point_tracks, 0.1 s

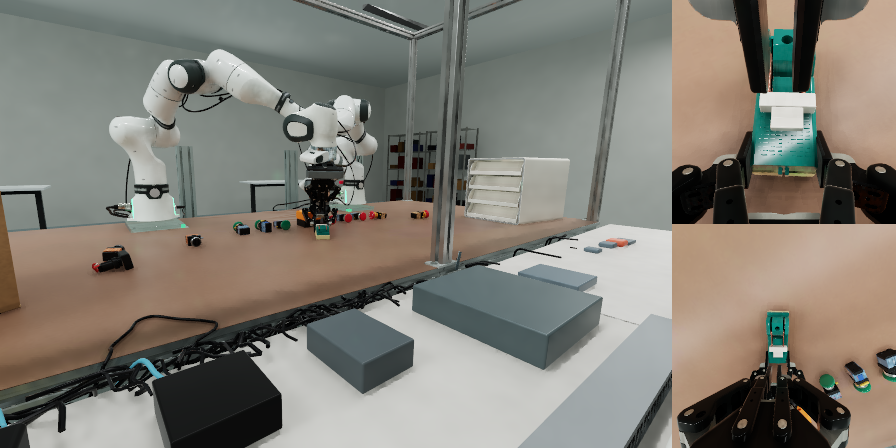R -50 -57 1190, -4 92 40, -99 1 -12, 13. L -54 19 1219, 9 80 -59, -99 1 -13, 46. Camera 245, 1 -99 -17
0: (322.8, 176.1, 1.142)
1: (326.6, 208.2, 1.192)
2: (317.7, 208.2, 1.188)
10: (319.4, 204.5, 1.290)
11: (312.5, 229.3, 1.215)
12: (330.2, 229.0, 1.223)

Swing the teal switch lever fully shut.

0: (321.2, 181.9, 1.177)
1: (325.2, 213.8, 1.217)
2: (316.7, 213.9, 1.213)
10: (319.8, 205.5, 1.292)
11: (318.2, 230.4, 1.220)
12: (325.2, 230.2, 1.224)
